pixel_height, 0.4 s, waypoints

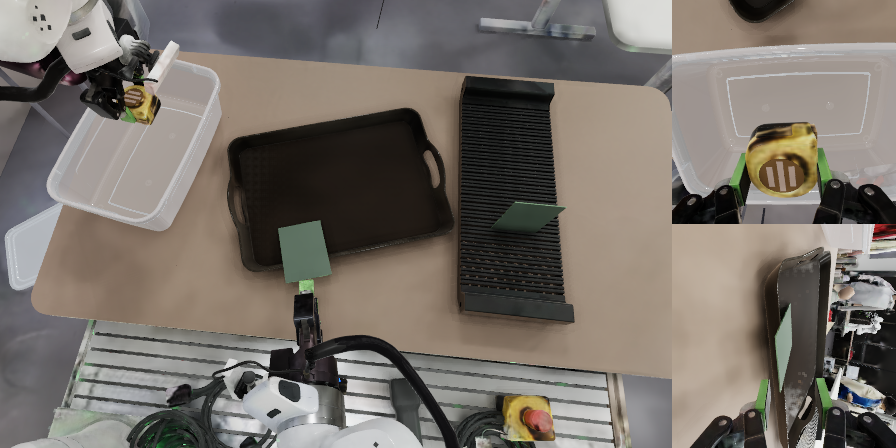R -48 686 144, -8 42 91, -9 -91 41, 42. L -340 597 452, -1 100 1, -23 0 -97, 59. Camera 889, -1 93 36, 100 1 0

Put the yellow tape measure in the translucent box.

R309294199499501500501 L129088294499507499459
